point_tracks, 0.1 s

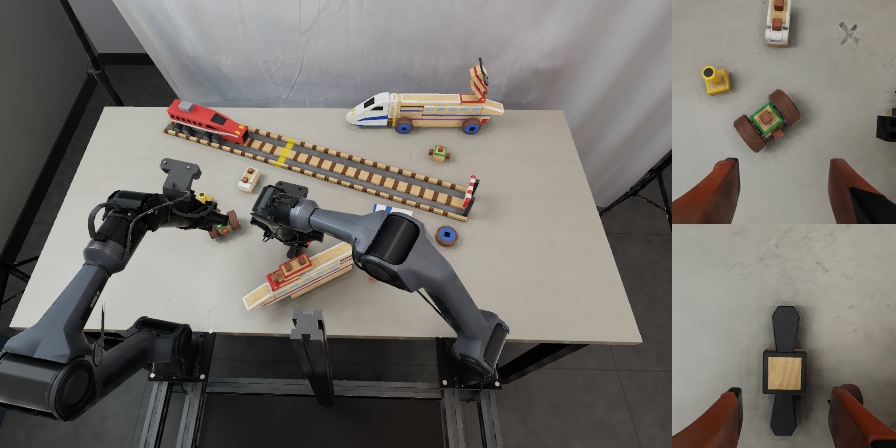R -100 29 963, 8 29 95, 96 24 -15, 51. L -274 -26 842, 14 -2 99, 97 21 -13, 50. Camera 903, -2 -50 -86
0: (282.9, 221.4, 0.848)
1: (279.1, 232.7, 0.968)
2: (307.6, 240.1, 0.957)
10: (171.8, 210.7, 0.723)
11: (218.8, 215.1, 0.837)
12: (187.1, 207.9, 0.846)

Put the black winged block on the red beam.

0: (281.2, 222.3, 0.846)
1: (277.8, 232.9, 0.967)
2: (306.4, 240.3, 0.956)
10: (168.6, 215.1, 0.731)
11: (215.2, 217.7, 0.846)
12: (182.6, 212.0, 0.854)
